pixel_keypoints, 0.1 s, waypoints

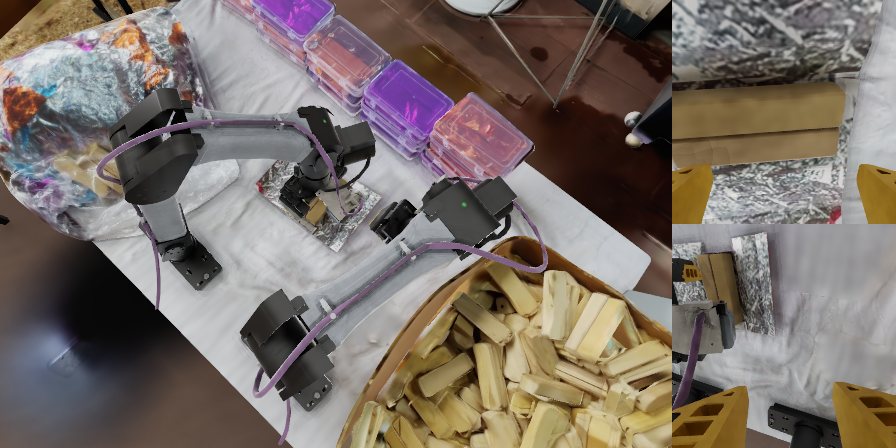R 98 22 716, -25 3 97, 72 67 16, 46. L -47 -63 881, -8 30 95, -65 71 -28, 80. Camera 893, 0 -26 -96

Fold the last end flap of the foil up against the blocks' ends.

R590520500543499499572540500 L459459487455504510489442478
